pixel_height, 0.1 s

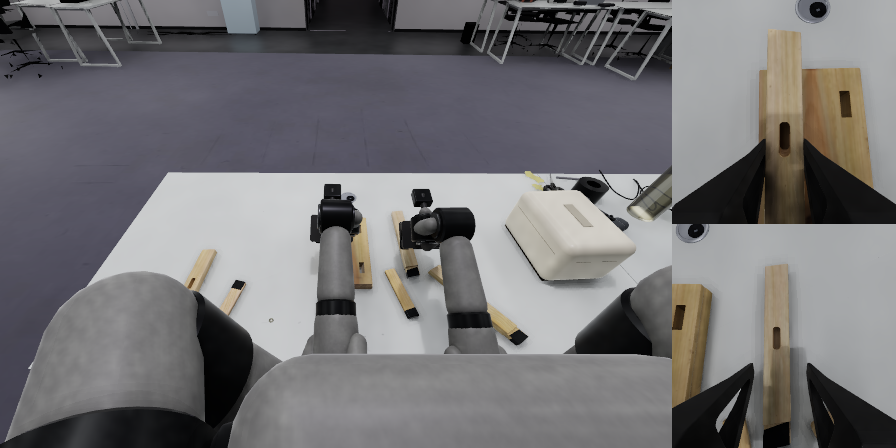R 207 548 474, -1 81 58, 100 0 3, 52. L -7 547 490, 1 82 57, 100 1 -2, 34. Base. Camera 613, 0 72 69, 100 0 0

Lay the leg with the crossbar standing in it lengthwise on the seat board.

R413238065500500500501 L333234063500500499487 B500500500
